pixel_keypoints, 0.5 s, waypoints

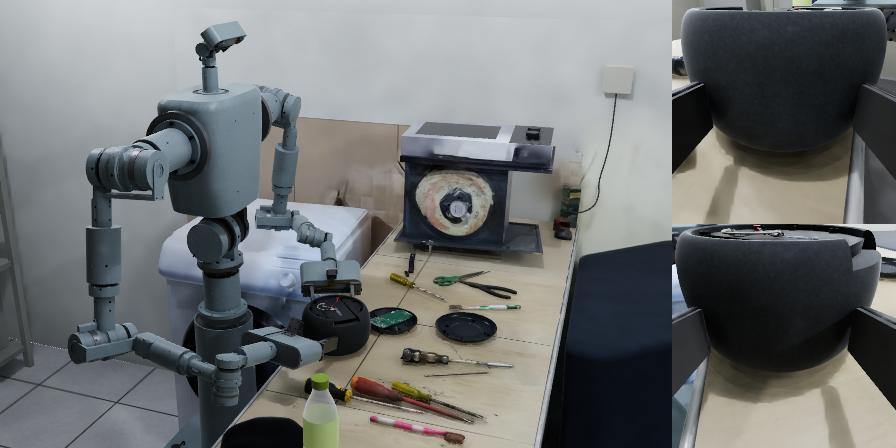R -46 260 1732, 53 -2 85, 83 19 -52, 88. L -5 210 1876, 6 53 -85, -100 3 -6, 88. Camera 892, 0 -94 -34

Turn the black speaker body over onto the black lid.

R449666495461645495497663497 L495570495477613495517612495
